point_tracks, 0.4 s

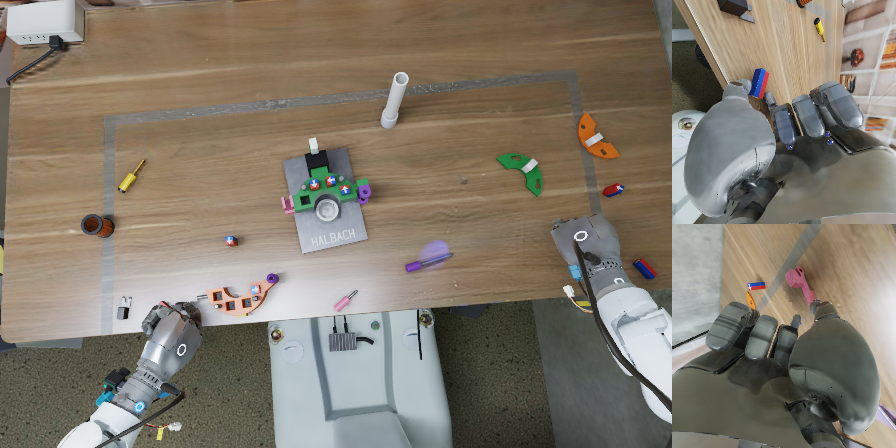R 456 39 831, 53 5 85, 8 99 -11, 23, tips -53 -145 234, -52 -173 233, -27 -142 136, -6 -143 132, 16 -145 128. L -332 181 857, -53 -37 77, 63 -77 7, 27, tips -48 151 226, -47 187 227, -21 153 128, -1 156 123, 20 157 118. Camera 888, 0 -16 -99
0: (565.6, 243.2, 0.730)
1: (568.5, 233.2, 0.834)
2: (571.6, 255.0, 0.829)
3: (-0.053, -0.145, 0.234)
4: (-0.052, -0.173, 0.233)
5: (-0.027, -0.142, 0.136)
6: (-0.006, -0.143, 0.132)
7: (0.016, -0.145, 0.128)
10: (186.1, 349.6, 0.765)
11: (178.6, 304.9, 0.858)
12: (163.0, 323.4, 0.855)
13: (-0.048, 0.151, 0.226)
14: (-0.047, 0.187, 0.227)
15: (-0.021, 0.153, 0.128)
16: (-0.001, 0.156, 0.123)
17: (0.020, 0.157, 0.118)

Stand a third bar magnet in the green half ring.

0: (565.6, 243.1, 0.730)
1: (568.5, 232.6, 0.834)
2: (571.7, 255.6, 0.829)
3: (-0.053, -0.146, 0.234)
10: (187.7, 349.2, 0.770)
11: (175.7, 310.3, 0.863)
12: (169.2, 318.0, 0.862)
13: (-0.045, 0.157, 0.223)
14: (-0.044, 0.180, 0.225)
